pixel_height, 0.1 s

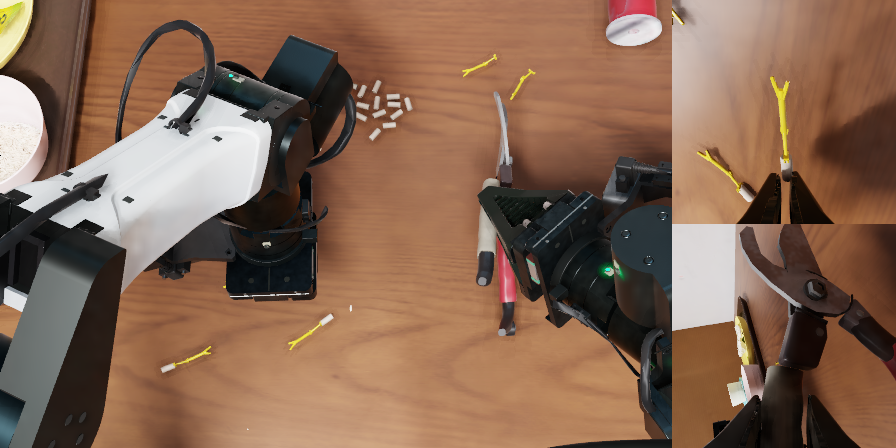R 51 782 315, -62 36 70, 21 93 -30, 20. L -129 828 281, -4 100 -8, -2 8 100, 4. Camera 868, -9 93 36, 99 10 0

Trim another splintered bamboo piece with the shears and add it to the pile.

R497209086500500500480 L285246069506539494498
